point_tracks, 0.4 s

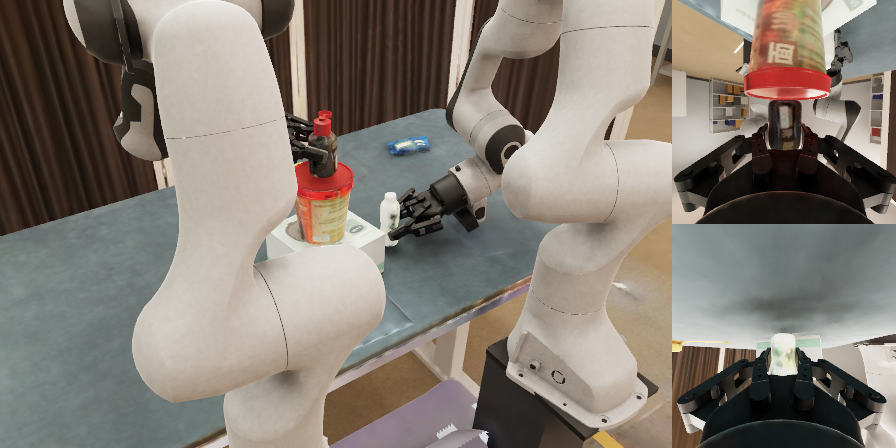R 115 7 1252, -86 50 -1, 31 53 -79, 36. L -25 -131 1054, 96 28 -4, 19 -55 82, 47. Camera 764, 0 -82 -57
0: (443.8, 197.6, 1.253)
1: (387.6, 220.0, 1.274)
2: (398.2, 234.7, 1.230)
10: (254.4, 128.4, 1.058)
11: (325.3, 139.1, 1.081)
12: (317.2, 156.4, 1.027)

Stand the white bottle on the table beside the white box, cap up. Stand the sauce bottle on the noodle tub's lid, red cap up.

0: (443.0, 200.7, 1.259)
1: (390.2, 227.1, 1.268)
2: (393.8, 232.5, 1.252)
10: (254.2, 131.9, 1.067)
11: (322.1, 147.9, 1.071)
12: (318.4, 155.1, 1.049)
